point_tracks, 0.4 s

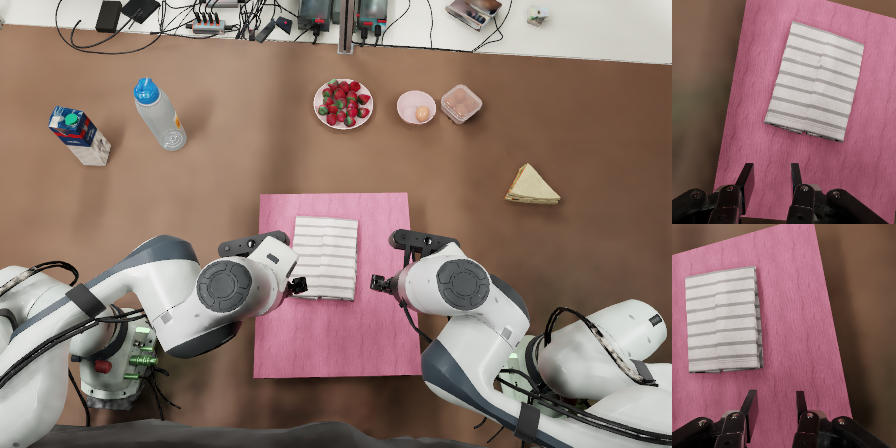R 120 132 981, -14 16 98, 98 19 11, 35. L -113 137 972, 10 16 98, 98 -21 -6, 34. Camera 1289, 2 -36 -93
0: (412.2, 287.2, 0.864)
1: (381.9, 286.6, 0.978)
2: (407.8, 291.5, 0.984)
10: (265.7, 290.6, 0.854)
11: (293.2, 289.4, 0.970)
12: (267.2, 294.9, 0.974)

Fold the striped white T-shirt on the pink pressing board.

0: (411.8, 287.2, 0.862)
1: (381.5, 286.7, 0.977)
2: (407.4, 291.5, 0.983)
10: (265.3, 290.6, 0.854)
11: (293.1, 289.0, 0.970)
12: (266.8, 294.6, 0.973)
